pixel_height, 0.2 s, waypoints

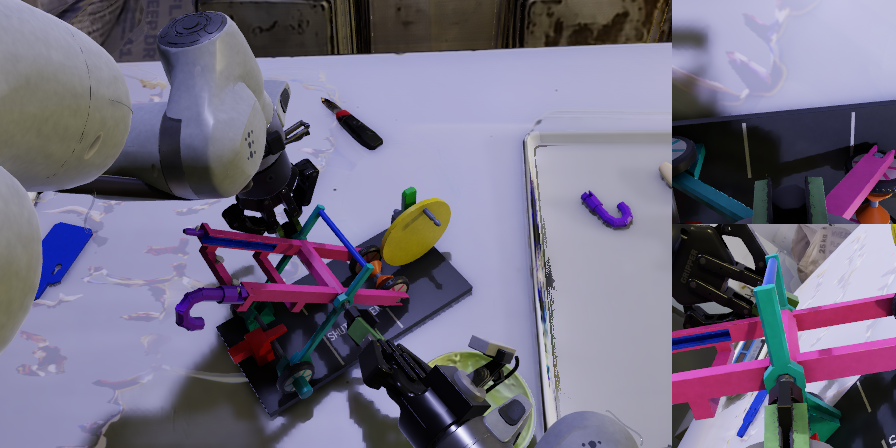R -33 719 411, -55 1 83, 50 80 33, 6. L -133 712 571, 11 99 7, 84 -13 53, 19. Camera 846, -7 78 63, 100 9 0

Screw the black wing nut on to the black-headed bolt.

R365332126497500504523 L287228135500500500481
